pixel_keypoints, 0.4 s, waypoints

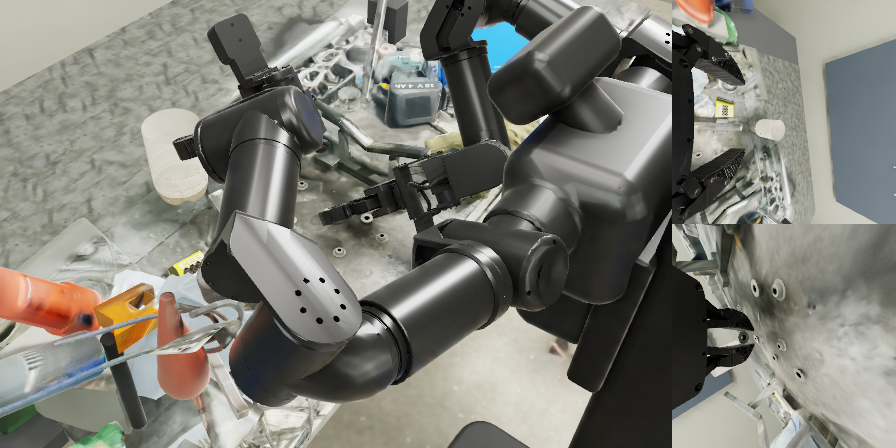R -12 -15 1389, -79 24 56, -52 24 -82, 24. L -181 -135 1061, -54 0 84, 74 -47 48, 105. Camera 1005, 0 -72 -70

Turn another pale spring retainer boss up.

R550470513501484509496500519
